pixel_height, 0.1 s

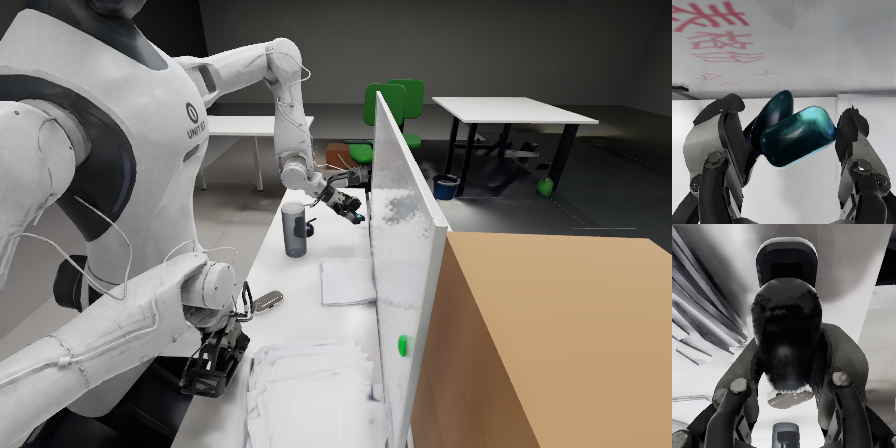R -228 595 471, 2 99 17, -99 0 16, 33. L 67 499 949, 79 62 5, -2 11 -99, 62. Camera 646, 0 49 87, 100 0 0

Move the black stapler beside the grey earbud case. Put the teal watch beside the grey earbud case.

R234352052500499499479 L357216154499501499472
